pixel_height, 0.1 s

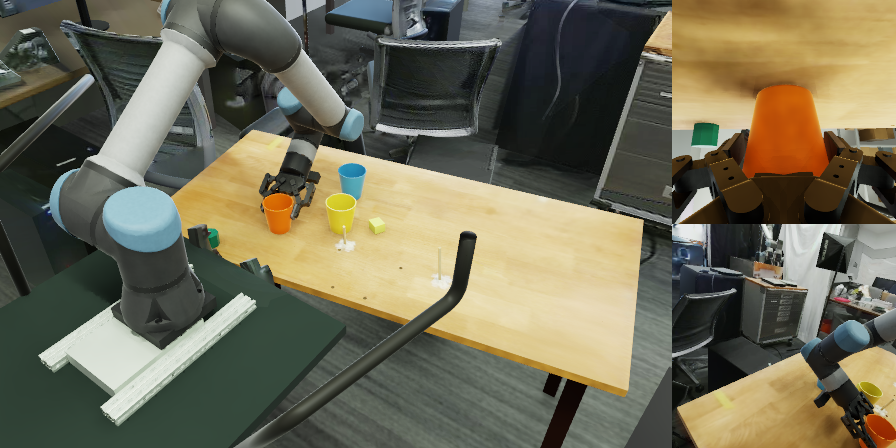R -143 859 1171, -31 51 -80, 93 0 -36, 72. Camera 909, 0 61 79, 100 0 0

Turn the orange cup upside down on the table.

R280213049500501500459
